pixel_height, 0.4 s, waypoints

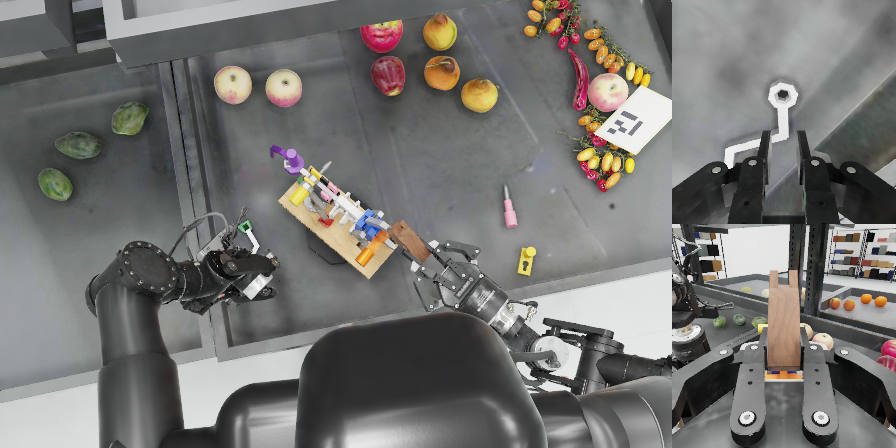R 130 1000 195, -76 5 65, 65 -1 76, 27. L -179 1256 183, -13 98 11, -71 -1 -71, 23. Camera 1314, 0 97 23, 100 0 0

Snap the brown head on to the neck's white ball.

R413248310500500500473 L249278057500500500499
